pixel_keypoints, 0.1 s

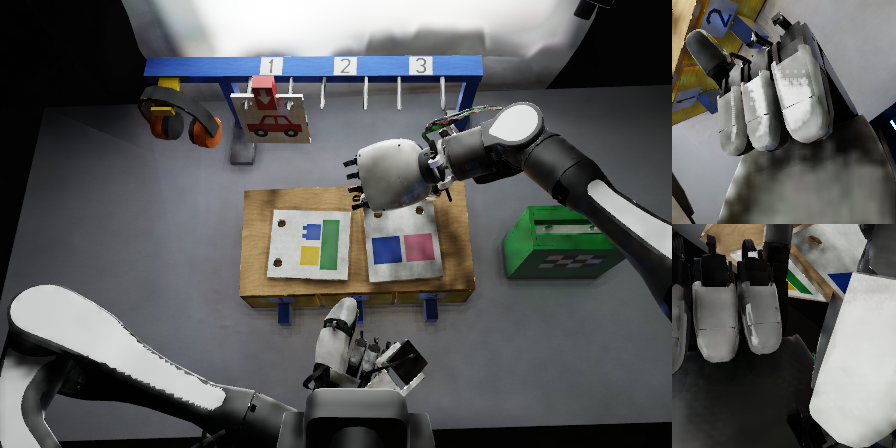R 92 -52 823, 7 48 87, 100 -9 -3, 47, tips 39 111 70, 42 38 76, 26 76 4, 40 74 -8, 53 73 -26. L 19 120 733, -35 -80 49, 21 44 87, 27, tips 36 -100 70, 36 -46 72, 20 -73 12, 33 -72 -2, 47 -71 -16. Camera 862, -7 -35 -93

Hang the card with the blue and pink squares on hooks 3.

R561380504536455504583448503t500499500i500501500 L546770504518647499514634504t500500500i500500500
